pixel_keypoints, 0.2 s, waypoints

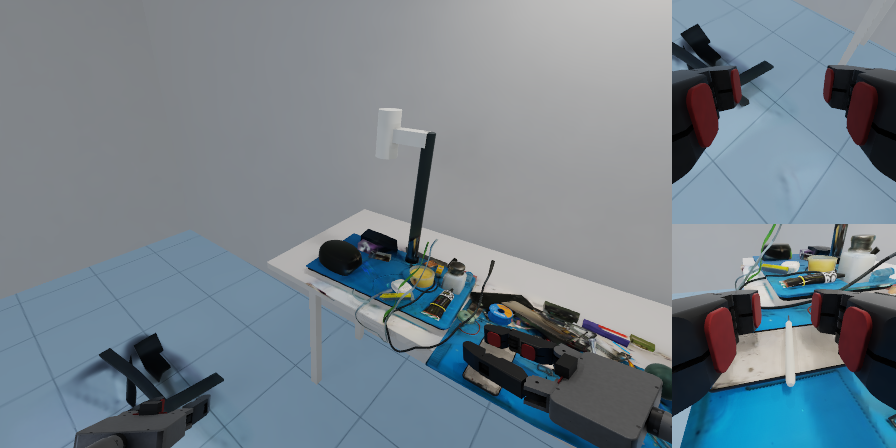R 333 275 738, -58 -13 80, 80 -25 54, 75. L -431 504 895, -2 27 96, 100 2 1, 106. Base. Camera 614, 2 -90 -45

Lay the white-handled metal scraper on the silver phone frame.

R700710493628692482658655505 L325788500370768500325768500 B500500500
